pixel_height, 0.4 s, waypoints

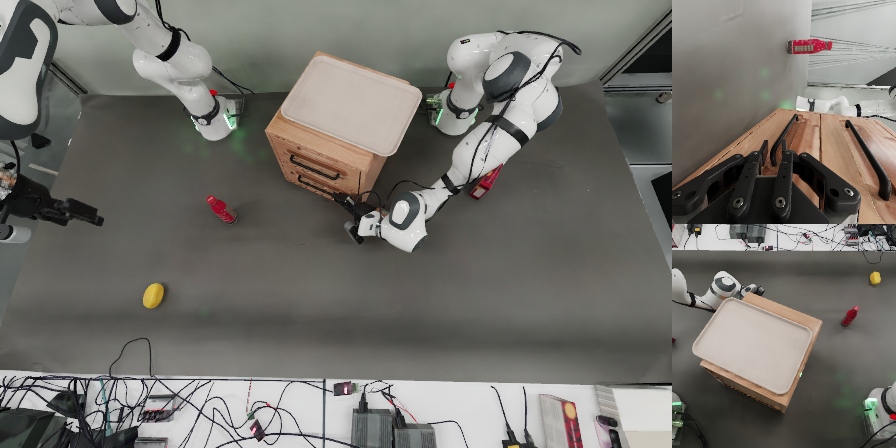R -33 949 443, -73 32 60, -31 -94 12, 26. Camera 1046, -3 94 34, 100 4 0

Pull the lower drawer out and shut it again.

R333205097499497501474
